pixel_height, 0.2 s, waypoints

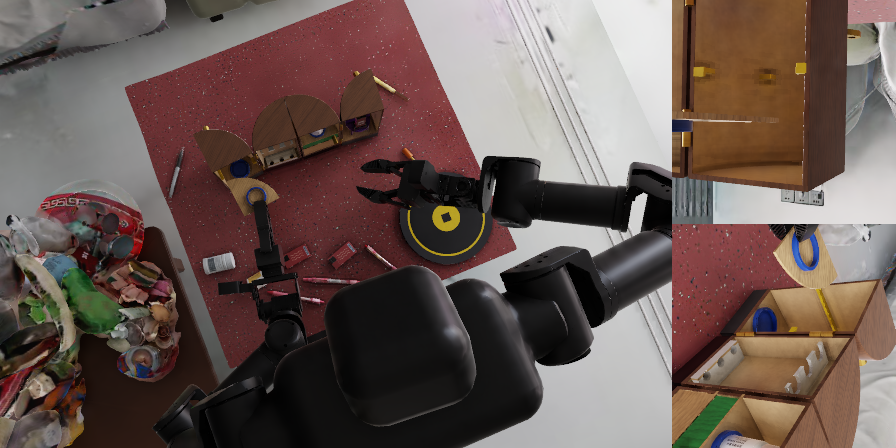R 62 1149 253, -86 47 21, 24 0 97, 39. L -172 1194 201, -19 -1 98, -1 -100 -1, 9. Camera 1349, 0 99 13, 100 0 0

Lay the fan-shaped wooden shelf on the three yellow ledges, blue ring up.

R364180200500500500499 L260205139499500500491
